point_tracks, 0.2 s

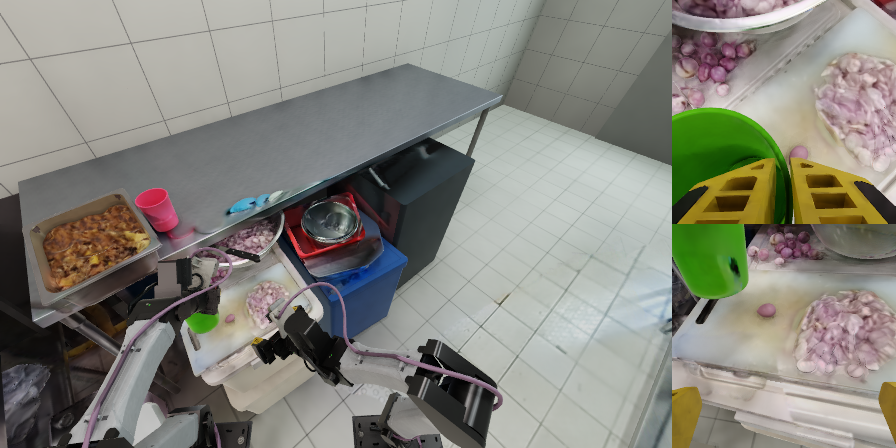R -164 272 766, -72 -6 69, 63 -47 61, 94. L -334 186 780, -1 8 100, 100 10 0, 7. Camera 877, 1 -70 -71
0: (302.8, 343.3, 0.683)
1: (256.1, 343.2, 0.731)
2: (289.6, 313.2, 0.802)
10: (189.1, 302.1, 0.661)
11: (216.2, 294.0, 0.780)
12: (206.0, 293.0, 0.780)

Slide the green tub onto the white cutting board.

0: (290.8, 343.7, 0.691)
1: (241.4, 341.9, 0.725)
2: (274.1, 309.4, 0.797)
10: (186.2, 304.0, 0.663)
11: (212.7, 288.1, 0.783)
12: (205.2, 287.0, 0.782)
